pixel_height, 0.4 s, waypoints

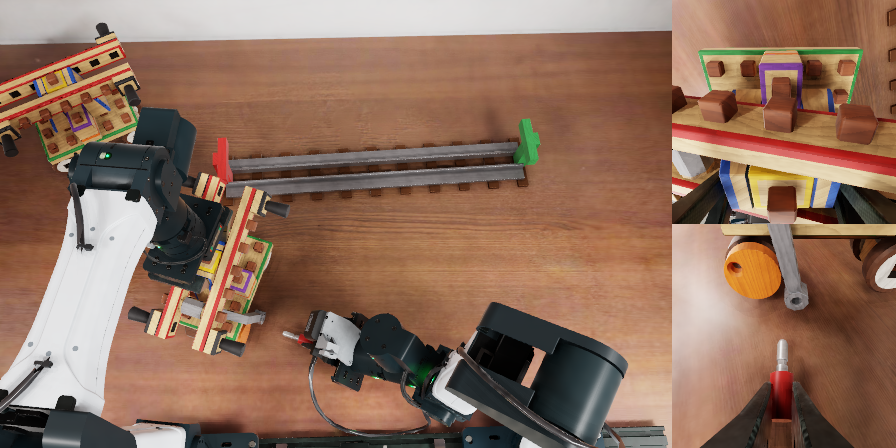R -43 867 132, -82 51 26, 31 1 95, 14. L -173 703 214, 14 99 -4, 30 0 95, 64. Camera 898, -1 94 35, 100 1 0

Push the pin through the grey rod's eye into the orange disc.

R310340034501500501486 L209260193500500500459
